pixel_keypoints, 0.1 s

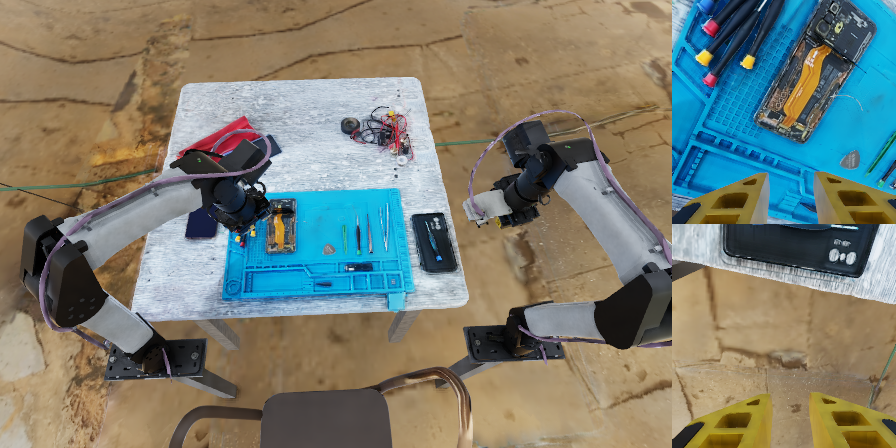R 353 -19 819, -3 35 94, -28 -90 33, 19. L -179 -8 845, 13 29 95, 80 -60 7, 23. Camera 876, 0 -49 -87

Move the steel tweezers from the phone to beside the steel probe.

L374471477407491481389512477
